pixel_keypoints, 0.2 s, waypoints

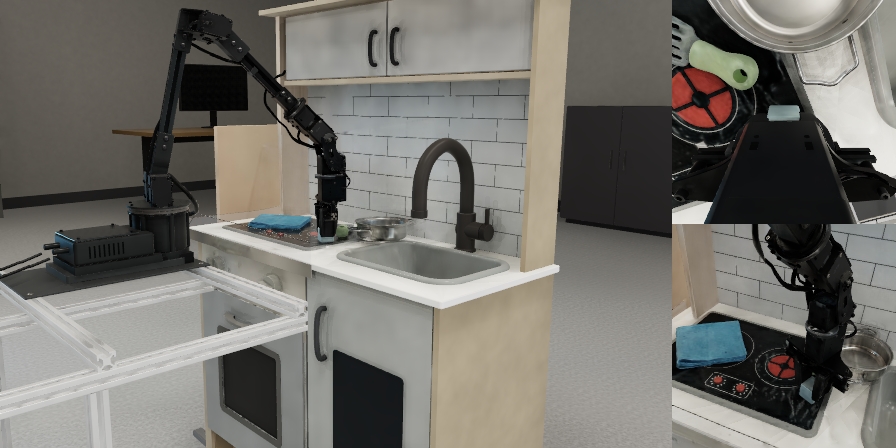R -19 9 1146, 0 98 19, 31 18 -93, 24. Camera 249, 0 -98 -19

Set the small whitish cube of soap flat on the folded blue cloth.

R486385501485484491488487510
